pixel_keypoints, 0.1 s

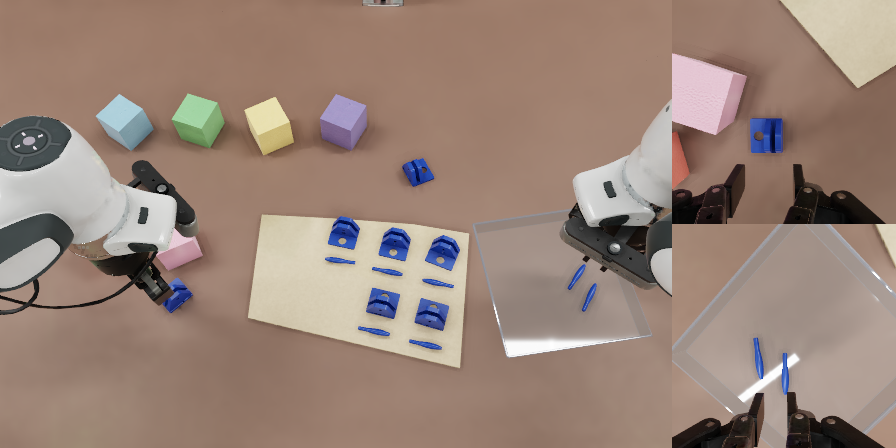R 379 47 857, 6 46 88, -78 -53 33, 20. L -264 87 856, 5 46 88, 68 63 -37, 41. Camera 876, -5 -46 -88

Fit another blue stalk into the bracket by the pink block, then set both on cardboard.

R790485507772557505744533506 L287536499329610500307570498
